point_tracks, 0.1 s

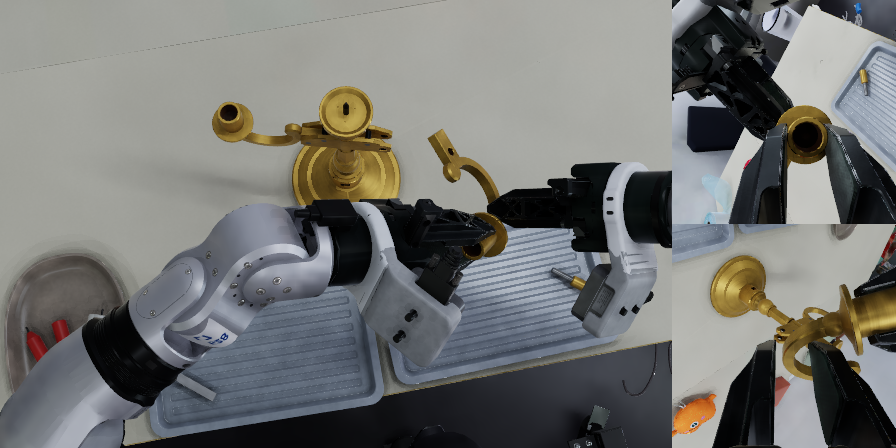R 133 -12 637, -71 0 70, -70 1 -71, 19. L 102 13 608, 87 -3 49, -32 72 61, 20. Camera 822, 0 -23 -97
0: (663.4, 207.0, 0.552)
1: (522.5, 208.9, 0.650)
2: (494.9, 208.9, 0.623)
10: (331.6, 249.3, 0.549)
11: (462.8, 260.9, 0.620)
12: (485.7, 222.3, 0.596)

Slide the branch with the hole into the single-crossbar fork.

0: (672.7, 211.9, 0.570)
1: (526.9, 229.6, 0.661)
2: (503.6, 222.6, 0.632)
10: (338.6, 195.6, 0.527)
11: (473.2, 182.9, 0.598)
12: (482.0, 150.6, 0.584)
